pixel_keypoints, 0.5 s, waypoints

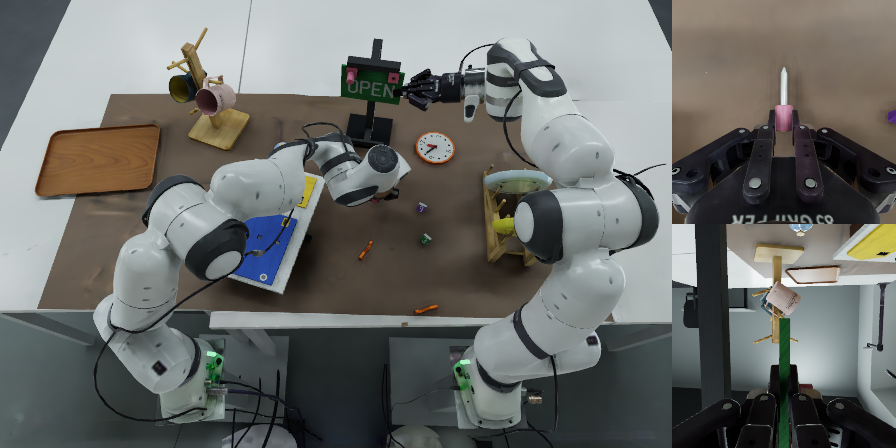R 166 -355 1119, -95 -4 31, -17 88 -44, 8. L 119 -80 1279, 4 20 98, 99 15 -7, 19. Camera 1145, 0 -44 -90

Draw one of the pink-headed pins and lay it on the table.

R607298500562299498561306501 L542450514543467513537466512
